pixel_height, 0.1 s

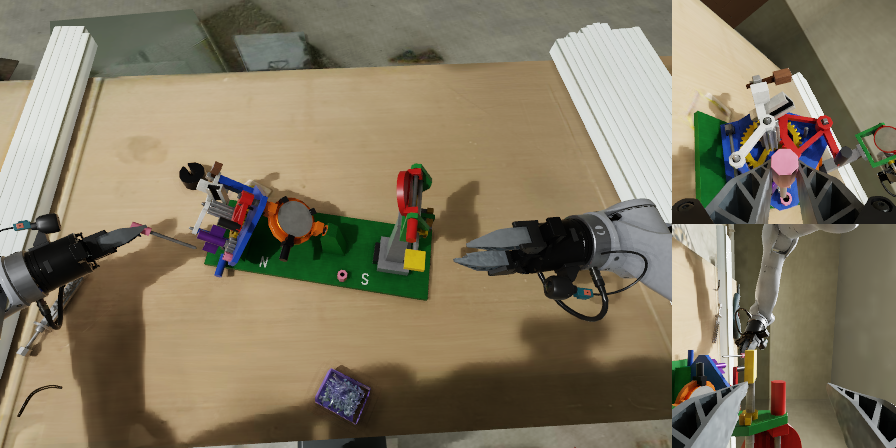R 177 500 214, -99 -8 -11, 8 -100 -1, 50. L -321 604 295, 80 21 56, 45 -83 -34, 13. Camera 757, 0 89 46, 100 0 0

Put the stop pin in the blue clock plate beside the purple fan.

R468253257500500500501 L148233150499500496487
